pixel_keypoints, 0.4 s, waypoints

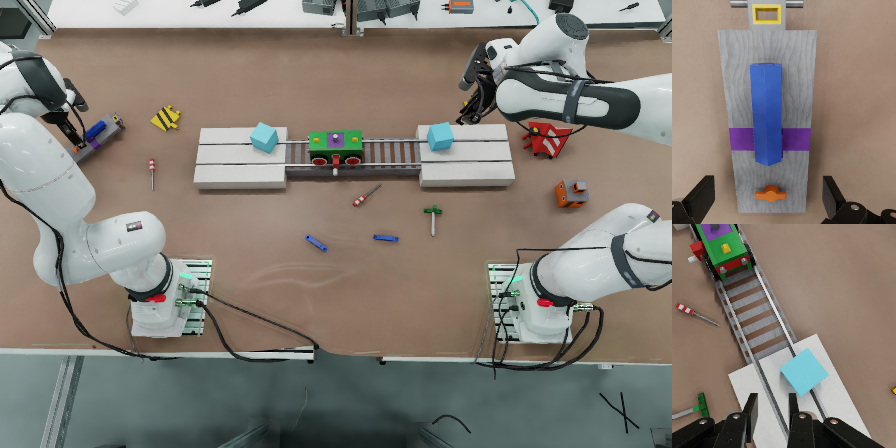R 340 -288 1060, -27 23 94, 42 -85 32, 29. L -844 -281 1297, -4 40 91, 64 72 -29, 87. Camera 1157, -2 -36 -93

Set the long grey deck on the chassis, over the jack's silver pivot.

R654304504624349505628331502 L225343517254392517240363514
